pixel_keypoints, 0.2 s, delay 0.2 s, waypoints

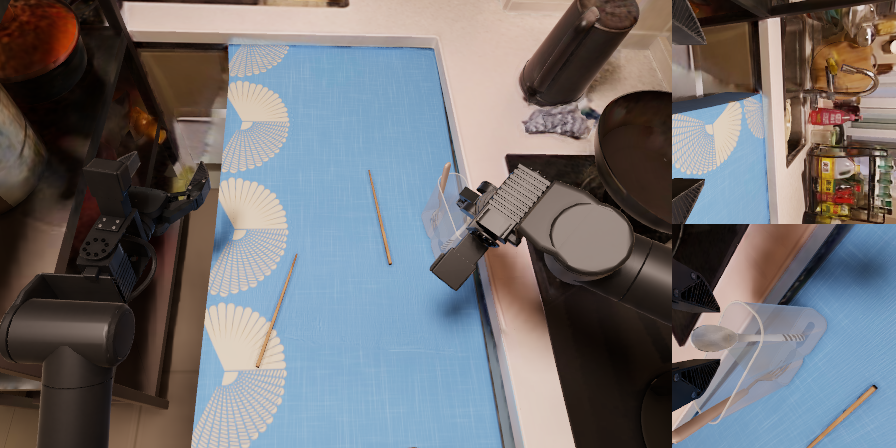R 248 -20 779, 18 2 98, -77 -63 15, 43. L -274 -117 750, 12 -73 67, 99 15 -2, 108. Camera 843, 7 -44 -89

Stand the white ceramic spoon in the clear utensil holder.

R654473465658499470626462471
